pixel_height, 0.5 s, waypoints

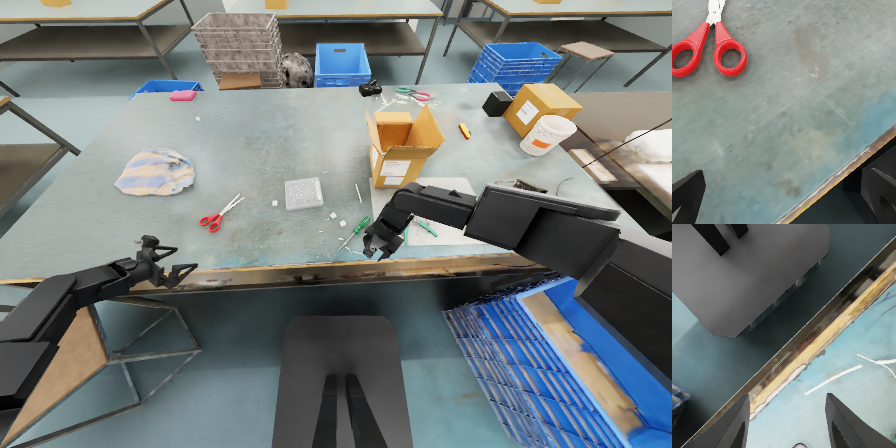R 119 570 220, -24 93 -28, -75 0 66, 46. L -488 572 206, 37 70 60, 85 0 -53, 99. Base. Camera 637, 0 86 50, 100 0 0

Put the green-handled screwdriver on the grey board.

R373254067500500500499 B524506500
